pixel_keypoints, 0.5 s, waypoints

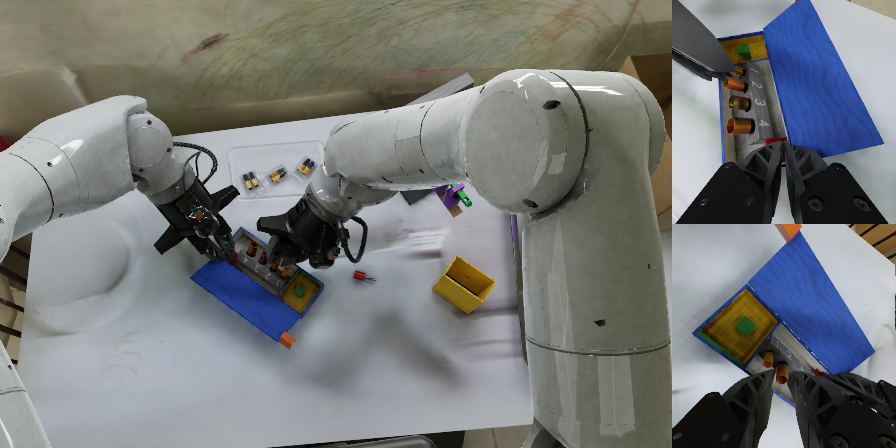R -90 53 844, -50 56 66, -84 -13 -52, 17. L -180 53 868, 35 68 65, -75 62 -24, 0. Camera 864, 2 -35 -94

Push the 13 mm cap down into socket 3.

R471468502443534498429532505 L353473502387554502396543502
